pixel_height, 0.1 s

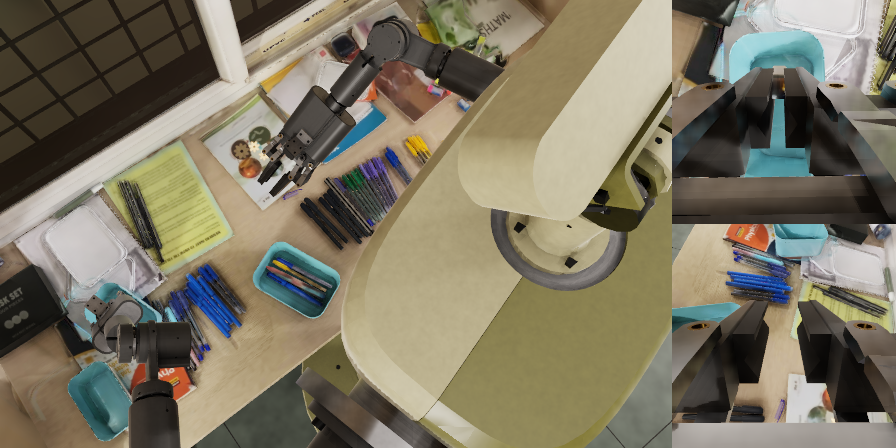R -121 1018 406, -59 69 -42, -71 -18 68, 19. L -449 1156 189, -41 86 29, 58 0 82, 6. Base. Camera 1287, 0 95 30, 100 0 0

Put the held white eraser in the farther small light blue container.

R272182269500500500502 L114312119500498500494 B500500500
